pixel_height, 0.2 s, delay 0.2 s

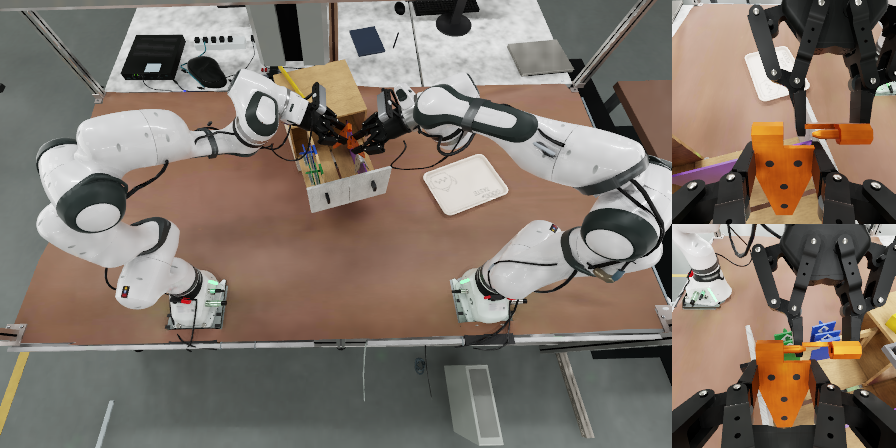R 46 785 622, -79 61 -2, -2 1 100, 46. L 12 787 661, 79 62 3, 3 0 -100, 46. Camera 1192, -2 91 41, 100 2 0

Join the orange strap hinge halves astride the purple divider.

R356144407500500500460 L344136405499501500460
